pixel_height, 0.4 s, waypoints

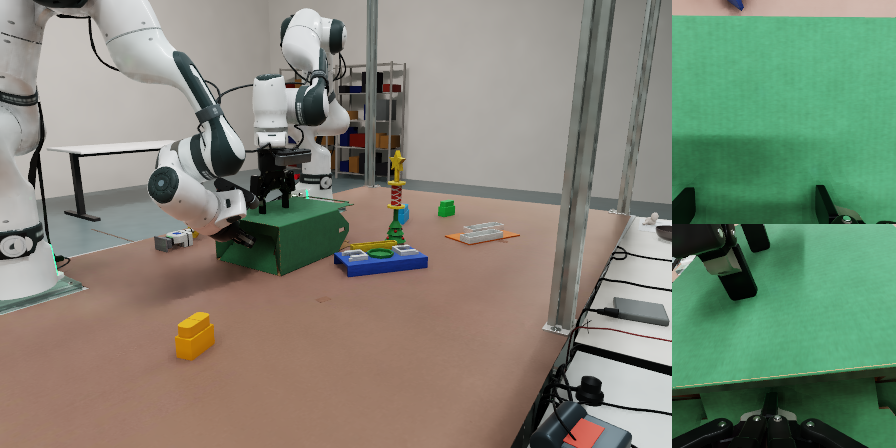R -224 335 1163, 30 55 78, 81 28 -51, 0. L -168 273 1255, 1 100 0, -58 1 -81, 89. Camera 397, 0 24 97, 100 0 0

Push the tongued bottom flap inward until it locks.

R254244056498503499501 L275220099502500501500
